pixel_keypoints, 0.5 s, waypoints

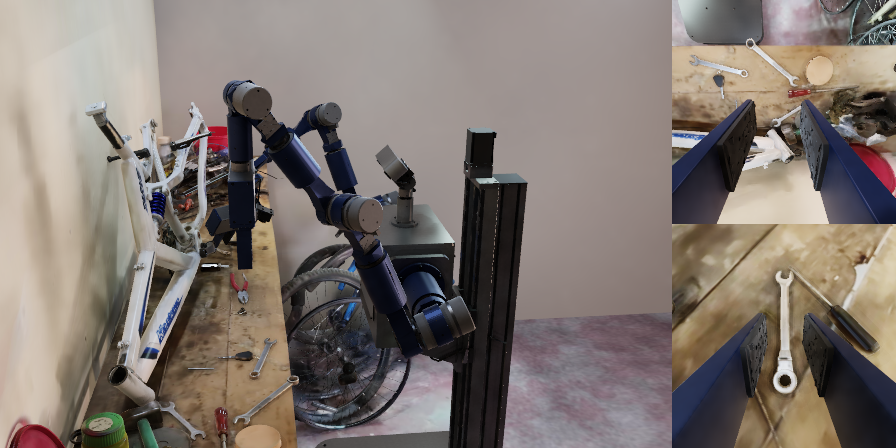R -354 52 2243, -42 55 72, 75 -22 62, 27. L -169 64 1361, 0 94 34, 10 34 -94, 33. Base. Head 0 42. Camera 855, 0 -94 -34

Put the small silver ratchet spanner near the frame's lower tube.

R396499508378534509389529506 L407460500410558502410544498 B500500500
